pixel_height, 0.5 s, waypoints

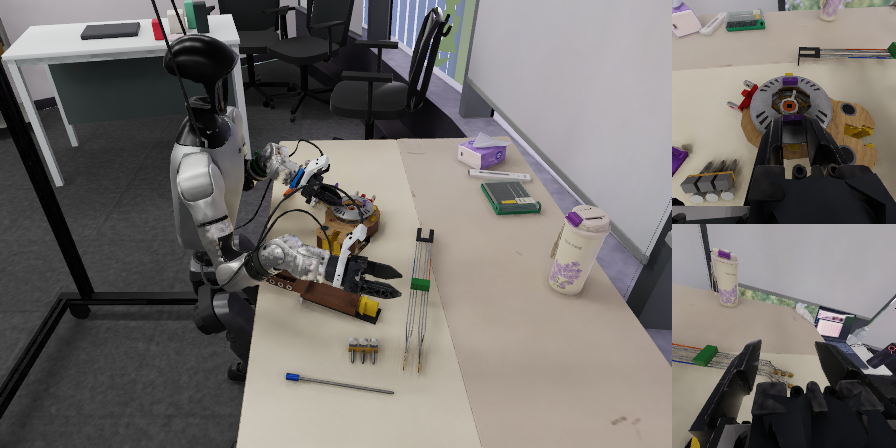R 107 601 642, 97 16 -16, -12 -25 -96, 62. L 4 684 1040, 86 51 -7, -7 0 -100, 22. Camera 768, 0 59 81, 100 0 0

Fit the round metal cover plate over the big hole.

R396284167500500500500 L338203073500500500485
